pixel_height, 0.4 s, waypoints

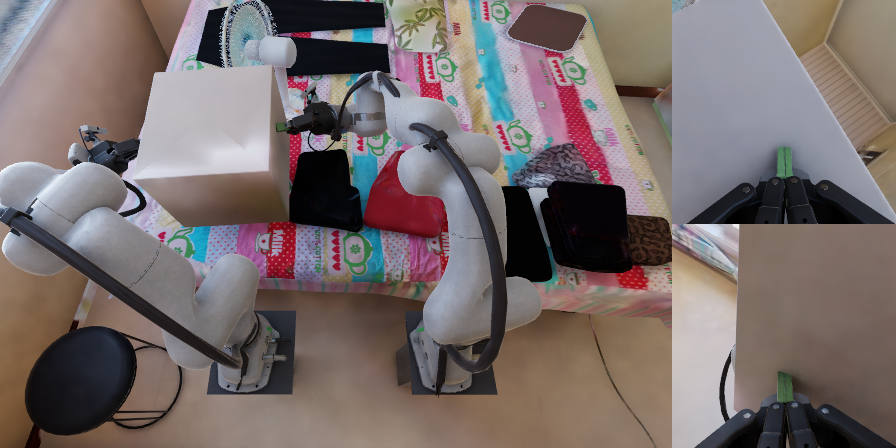R -151 785 706, -81 -35 -47, -51 81 28, 0. L -510 800 677, 87 -30 40, -4 -84 -54, 0. Camera 1133, 1 89 45, 100 -1 0

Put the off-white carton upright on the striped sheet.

R263125362500499501501 L154133356504504495500
